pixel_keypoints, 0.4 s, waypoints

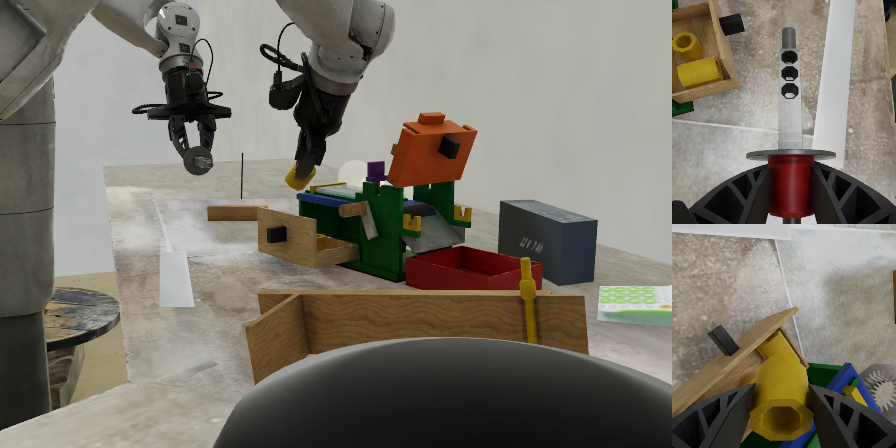R -48 -91 1124, -30 71 64, 0 -67 75, 34. L -247 -116 1274, 21 93 -30, -92 8 -39, 26. Camera 294, 0 -98 -19

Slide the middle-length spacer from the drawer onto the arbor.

R495327490463420504469396494 L352314500353403502370402498
